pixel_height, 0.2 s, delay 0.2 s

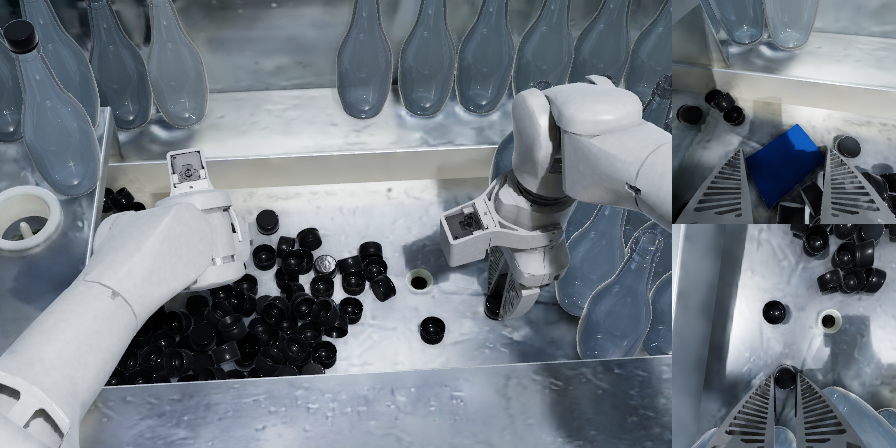R 198 957 586, -1 100 6, -27 -6 96, 27. L -166 959 673, -13 82 56, 97 0 23, 104. Camera 981, 0 81 59, 100 0 0

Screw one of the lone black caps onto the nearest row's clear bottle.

R504291044500500500496 L201232041500500500497
